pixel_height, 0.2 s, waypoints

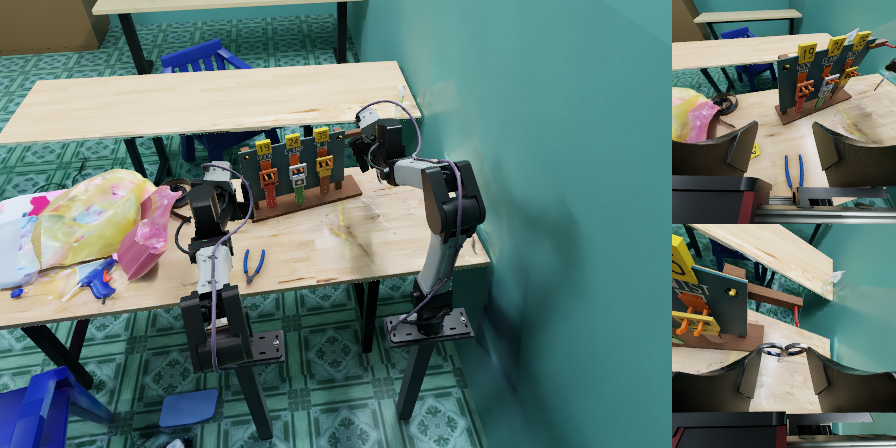R 105 768 1036, -24 30 92, 88 -34 34, 71. L -262 754 831, 8 9 99, 100 0 -8, 87. Camera 974, 0 72 70, 100 0 0

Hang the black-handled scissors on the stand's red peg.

R372145220507499503488 L233195219501500500501
